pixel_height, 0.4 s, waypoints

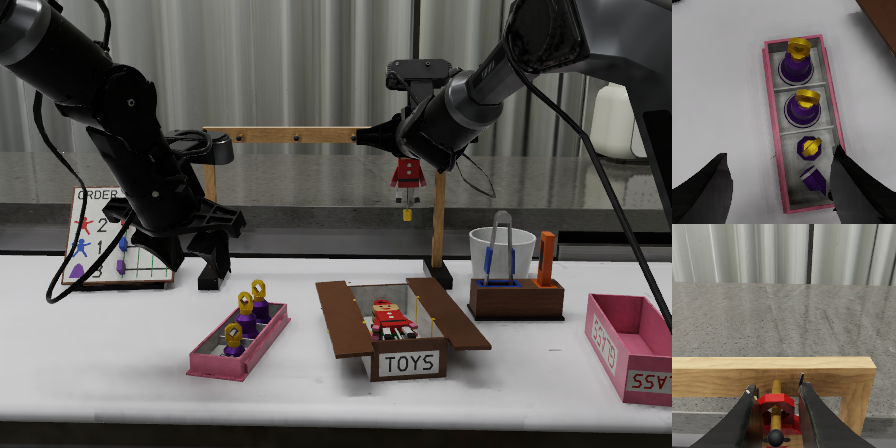R 104 98 879, -1 12 99, 100 -2 1, 19. L -149 208 638, 21 85 49, 92 0 -39, 50. Camera 323, 0 25 97, 100 0 0

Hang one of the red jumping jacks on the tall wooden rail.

R410135225500500500527 L198262115500500500501
